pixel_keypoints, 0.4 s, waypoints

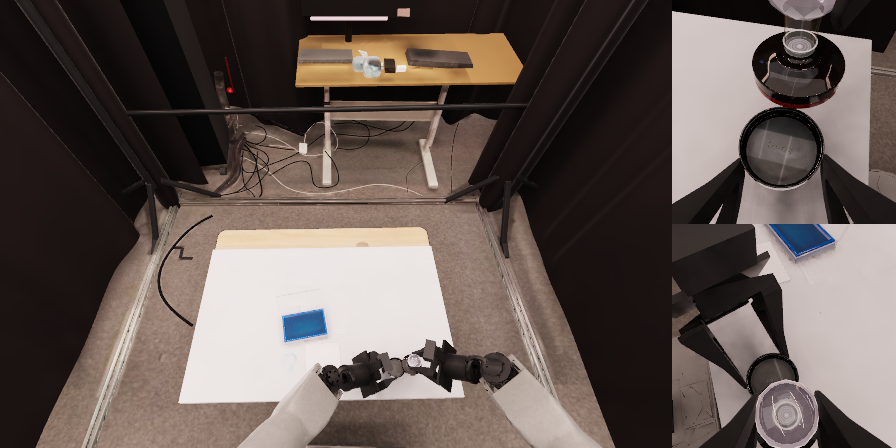R 206 356 860, -72 16 67, 32 -78 54, 33. L 147 405 921, 82 11 56, 27 79 -55, 49. Base. Camera 1037, -1 -57 -82

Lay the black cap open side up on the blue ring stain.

R565717496526705516530694495 L461728477502719498490690490 B500500500
